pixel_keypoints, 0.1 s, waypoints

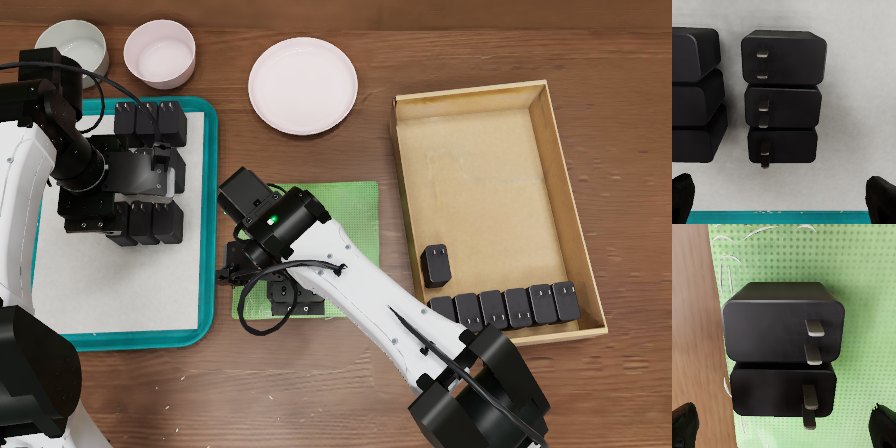R -50 72 799, -1 28 96, -1 -96 28, 82. L -303 -34 774, -2 29 96, 4 96 -29, 82. Camera 877, 1 -28 -96

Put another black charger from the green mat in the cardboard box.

R462556538467638532467531533 L245412500278518499284409501
